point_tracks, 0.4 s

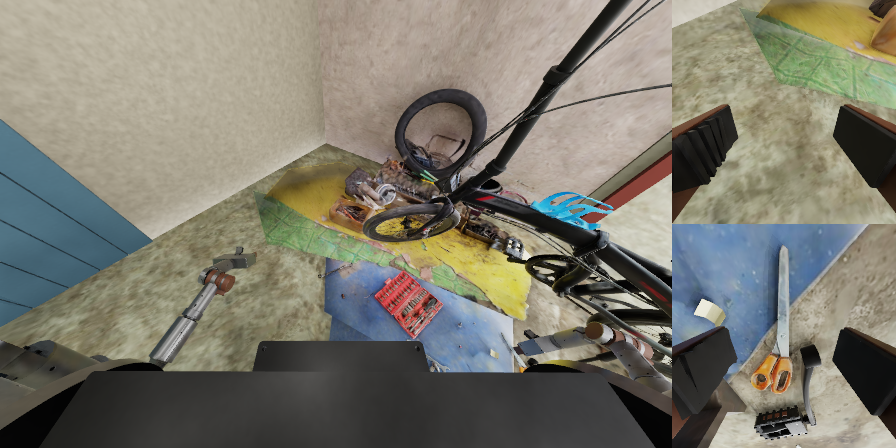R 777 507 765, 3 66 75, 99 -14 9, 71. L -438 152 924, 2 -9 100, 100 -3 -2, 72. Base. Camera 1004, -2 -66 -75
0: (551.4, 342.9, 0.675)
1: (516.9, 350.9, 0.760)
2: (536.9, 346.3, 0.769)
10: (233.1, 262.1, 0.804)
11: (256.1, 254.7, 0.923)
12: (237.5, 255.1, 0.925)
base: (0.000, 0.000, 0.000)

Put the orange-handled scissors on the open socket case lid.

0: (542.3, 344.7, 0.707)
1: (511.7, 351.4, 0.794)
2: (527.6, 348.2, 0.800)
10: (233.0, 262.0, 0.804)
11: (256.1, 254.7, 0.923)
12: (237.5, 255.1, 0.925)
